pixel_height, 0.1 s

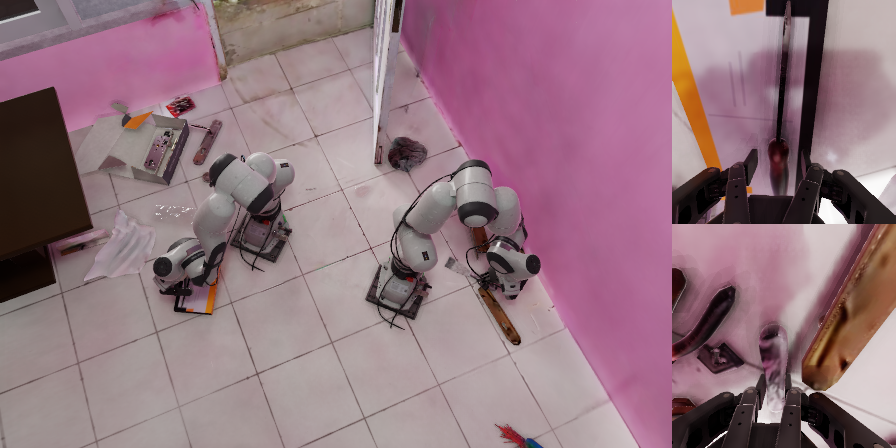R 597 2196 849, -27 94 21, -61 0 -79, 26. L -566 2168 861, 2 95 31, -100 -1 7, 56. Camera 2214, 1 90 45, 100 -1 0

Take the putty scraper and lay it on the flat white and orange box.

R481277047500500500474 L187268098500501500501
